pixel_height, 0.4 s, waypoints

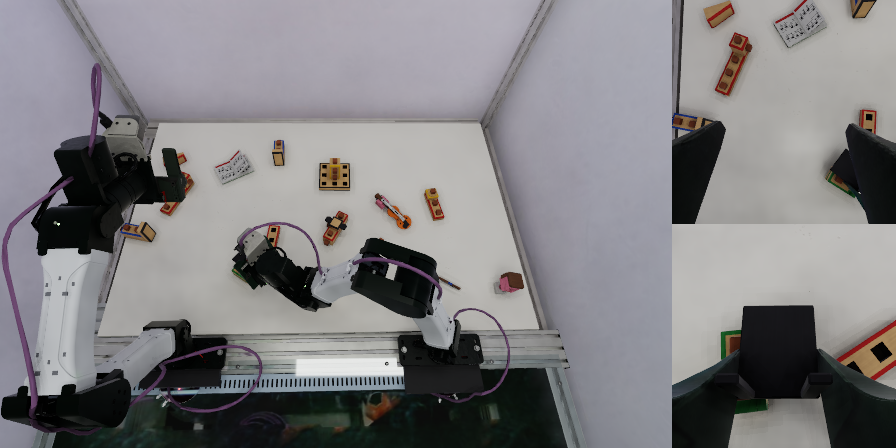R -206 872 371, -73 35 59, 62 -2 79, 51. L -343 607 437, 2 50 87, 100 0 -3, 87. Camera 928, 2 88 48, 100 -2 0

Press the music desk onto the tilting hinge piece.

R239262071502489508459 L161178322500500500500
